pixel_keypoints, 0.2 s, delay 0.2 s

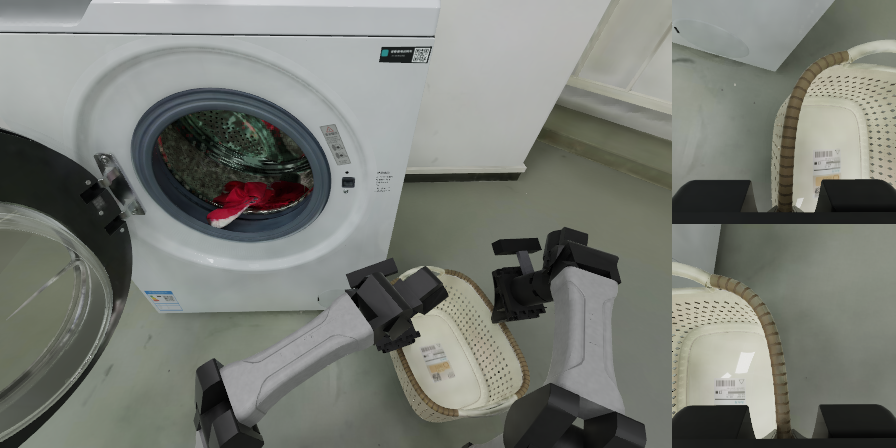R 347 205 689, -23 37 90, 97 -2 25, 10. L 121 238 645, 14 31 94, 94 -34 -3, 10. Camera 852, 2 -69 -73

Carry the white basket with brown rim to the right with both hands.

R702645554656652549664650545 L566691569568683557559688557
